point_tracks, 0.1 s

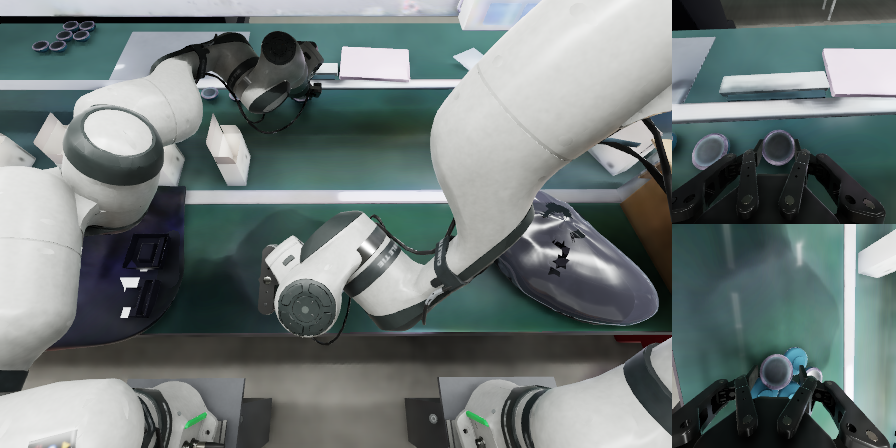R -45 110 708, -4 4 100, 8 -100 4, 71. L -109 -404 982, 2 -13 99, 100 4 -2, 53. Camera 704, 0 -46 -89
0: (314.5, 280.1, 0.588)
1: (314.7, 292.6, 0.706)
2: (317.9, 252.5, 0.710)
10: (295.7, 84.1, 0.863)
11: (312.9, 96.4, 0.981)
12: (289.9, 95.6, 0.982)

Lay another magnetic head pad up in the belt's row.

0: (314.5, 278.9, 0.590)
1: (314.7, 291.6, 0.707)
2: (317.7, 251.9, 0.711)
10: (295.6, 84.8, 0.863)
11: (306.6, 97.0, 0.982)
12: (296.1, 96.6, 0.983)
